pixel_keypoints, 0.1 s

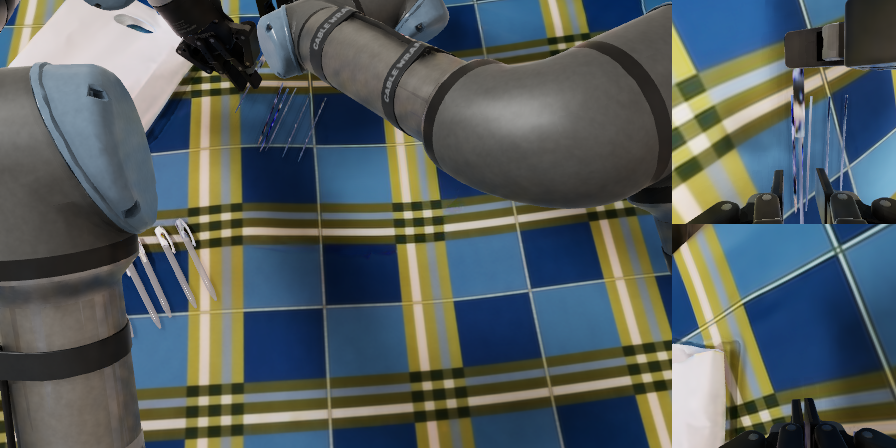R -93 -277 1091, -48 31 82, 82 49 29, 6. L -128 -207 1047, 47 58 66, 82 -2 -57, 25. Camera 844, 1 -52 -86

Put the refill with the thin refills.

R475157500434220501445230499 L364192501418286508408288495
